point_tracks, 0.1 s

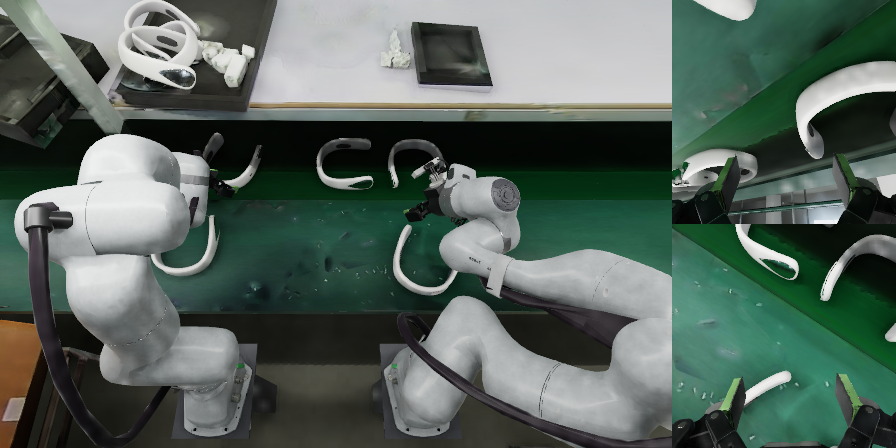R 237 -56 1080, -32 0 95, 80 -54 27, 87. L -353 -135 1195, 34 -2 94, -77 -58 26, 88. Camera 1116, 0 -46 -89
0: (441.9, 202.3, 0.966)
1: (403.8, 214.6, 1.065)
2: (431.1, 195.1, 1.094)
10: (201.0, 178.7, 1.083)
11: (215.0, 172.9, 1.210)
12: (238.1, 191.5, 1.181)

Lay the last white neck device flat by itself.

done
